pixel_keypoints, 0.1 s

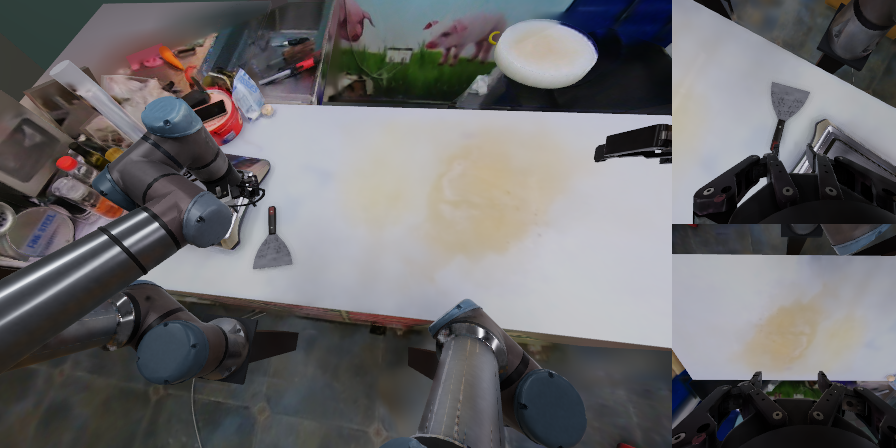R 452 -106 384, 10 -8 99, -99 -8 10, 88. L -253 -53 686, 6 39 92, -93 35 -9, 45. Camera 752, -7 -40 -91

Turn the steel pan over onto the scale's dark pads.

L358433482376479480392459492
